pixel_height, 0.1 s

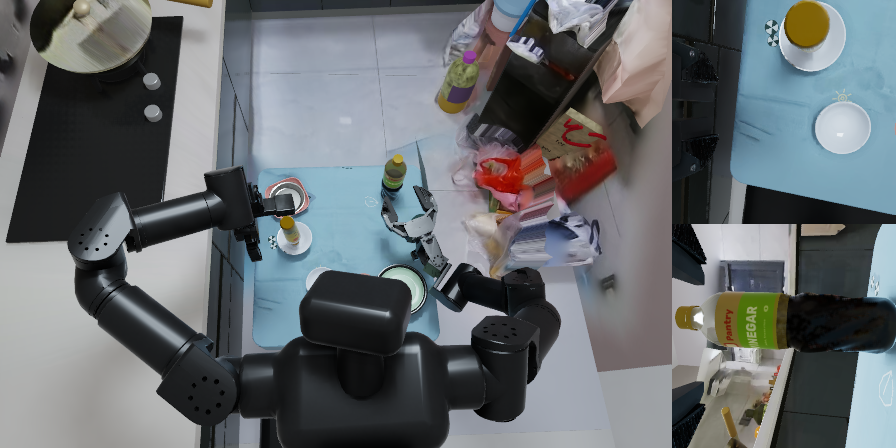R 180 1202 580, -36 -1 93, -93 3 -36, 82. L -218 1148 372, 4 98 -19, 20 -20 -96, 14. Camera 1380, 0 93 36, 100 0 0

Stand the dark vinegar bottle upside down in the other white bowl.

R400189173499502501500 L256250233500500500501
